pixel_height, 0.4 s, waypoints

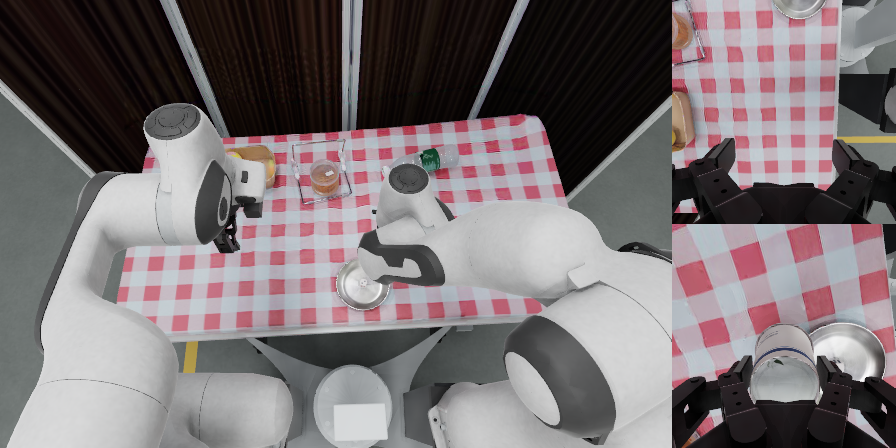R 119 950 380, 0 100 2, -22 2 -98, 57. L -204 740 338, 1 100 1, 1 1 -100, 85. Camera 1066, -1 91 42, 100 1 0

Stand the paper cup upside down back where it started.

R415216114498497500499
